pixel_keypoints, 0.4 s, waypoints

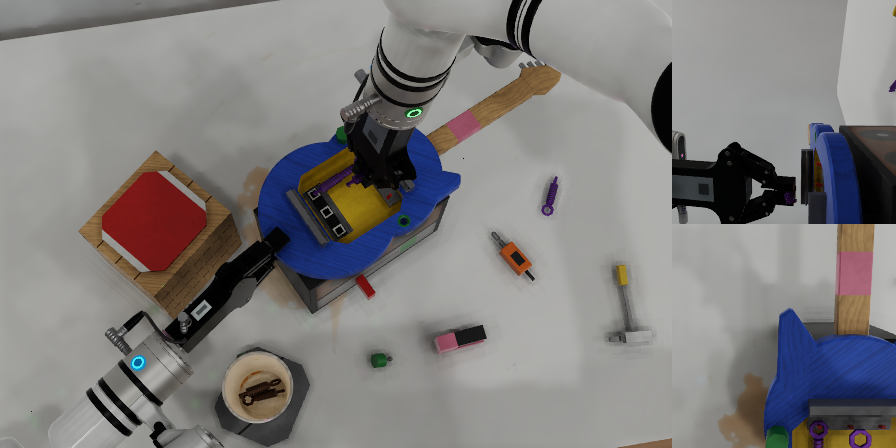R 30 -51 900, -14 37 92, 55 80 -24, 8. L -59 21 919, 70 -69 21, 0 29 96, 18. Camera 1037, 0 -29 -96

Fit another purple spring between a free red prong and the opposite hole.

R550345516522422513533445515 L353659500441536491440527509
